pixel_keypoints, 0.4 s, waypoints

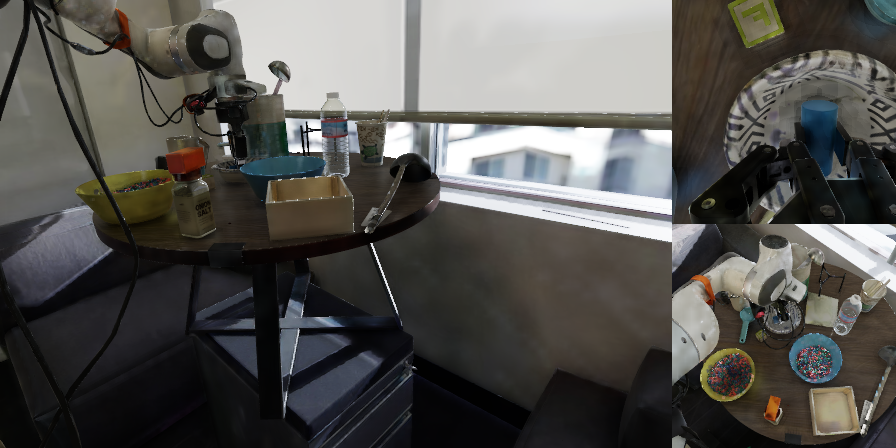R -239 -139 939, 7 94 34, -38 -29 88, 29. Camera 229, -5 -93 -36

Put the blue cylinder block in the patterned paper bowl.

R400348499407422517406420490
